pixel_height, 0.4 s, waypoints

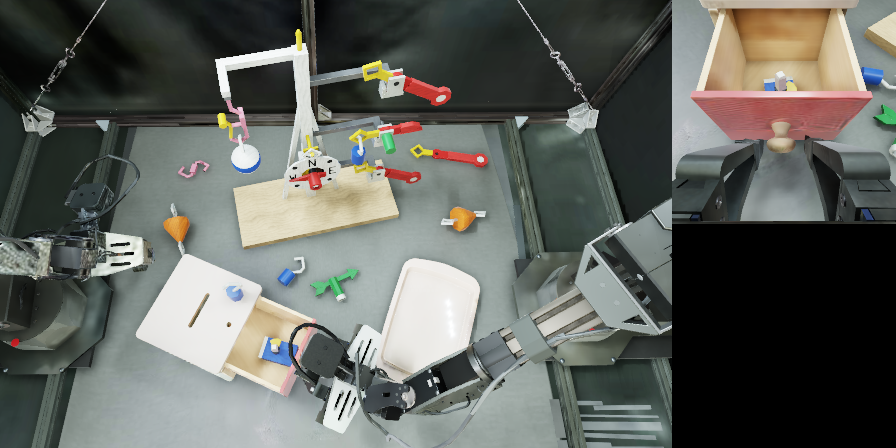R -25 765 99, -64 71 29, 41 -1 91, 35. L -342 763 278, 17 92 35, -98 18 -1, 41. Camera 821, 1 91 42, 100 -1 0

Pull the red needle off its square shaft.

R320366074500499500501 L165235112513490505499
